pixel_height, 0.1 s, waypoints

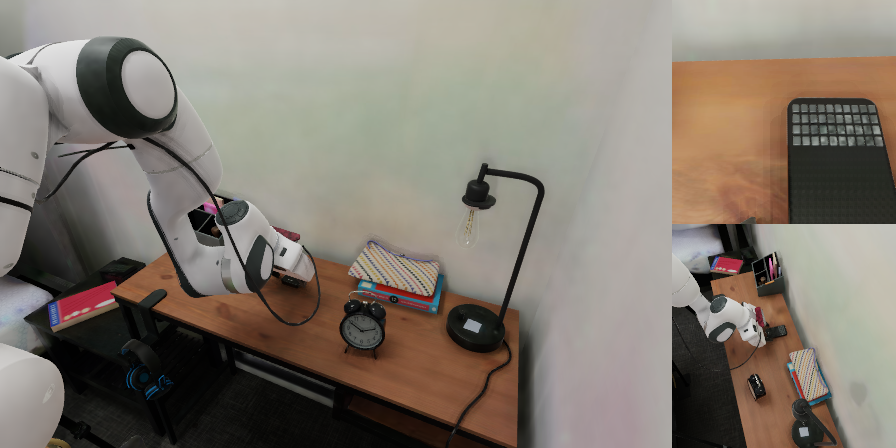R -124 626 764, 23 86 46, 89 0 -45, 79. Camera 643, 0 51 86, 100 1 0

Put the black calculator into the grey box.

R292279014498499502501
